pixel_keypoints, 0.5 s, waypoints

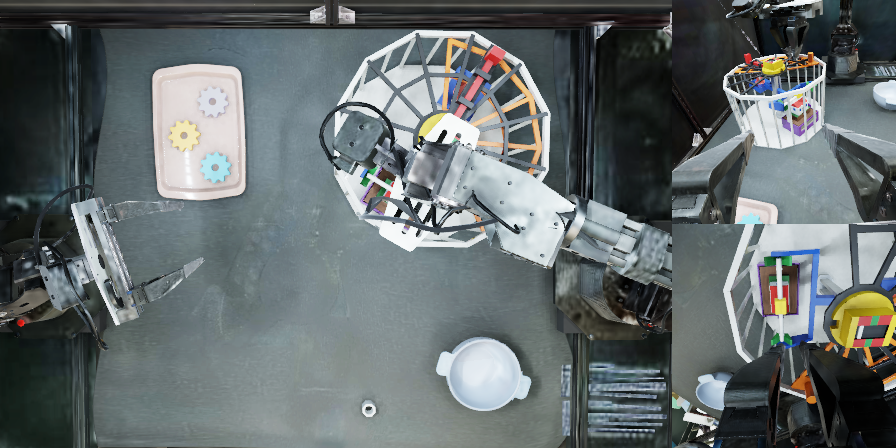R 105 -44 664, -1 -3 100, 50 -86 -2, 11. L -185 14 645, 95 -29 13, 28 95 13, 62. Camera 897, 1 3 -100

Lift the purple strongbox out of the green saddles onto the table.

R593445522571469518586433518 L253560500
